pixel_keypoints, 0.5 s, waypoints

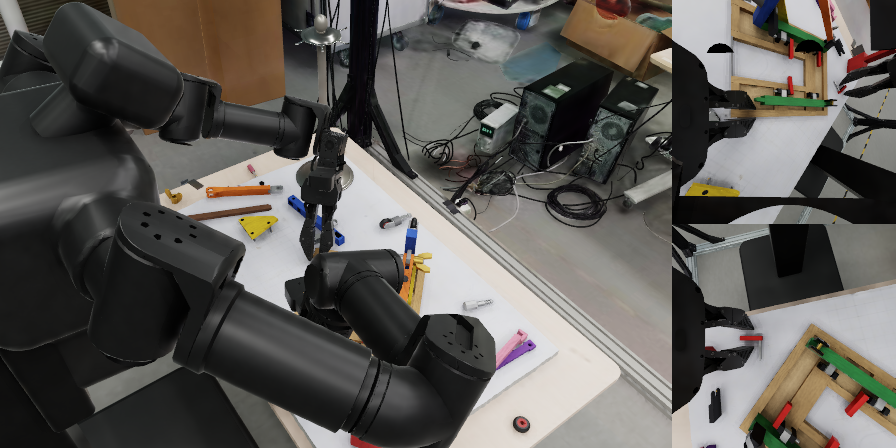R -24 317 1053, -7 73 68, 92 -22 32, 34. L -44 67 1303, -10 96 25, -98 -14 16, 16. Camera 977, 0 -72 -70

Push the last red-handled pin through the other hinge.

R491709500483769505494763494 L485467500476544499484546501
